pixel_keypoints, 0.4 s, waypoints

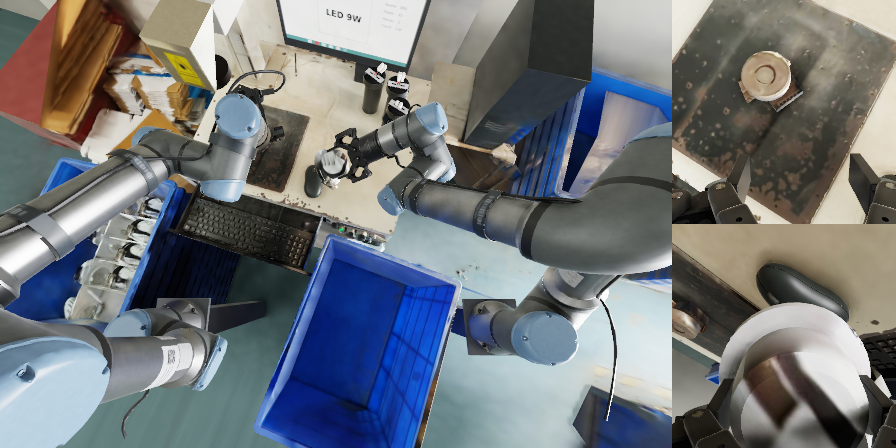R -5 -178 800, -76 21 61, 36 92 13, 80. L -216 -238 773, -14 -16 98, 97 -23 10, 69. Camera 868, 0 -24 -97

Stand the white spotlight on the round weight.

R533392502495398497501426491 L422368465444377470416383473
